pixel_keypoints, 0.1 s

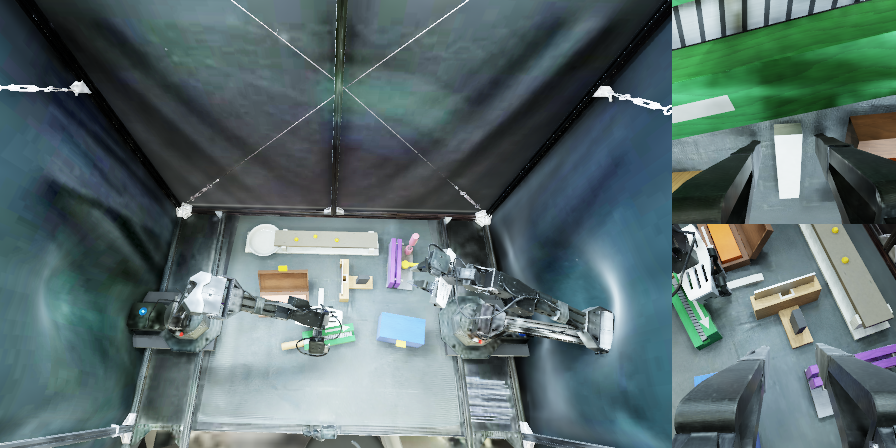R 211 144 965, -74 3 67, 34 -85 41, 29. L -54 306 1209, -1 20 98, -100 -3 -1, 35. Camera 1239, 2 -44 -90

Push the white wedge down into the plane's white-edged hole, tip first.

R613582511570591512576564515 L483634502475631502493632502
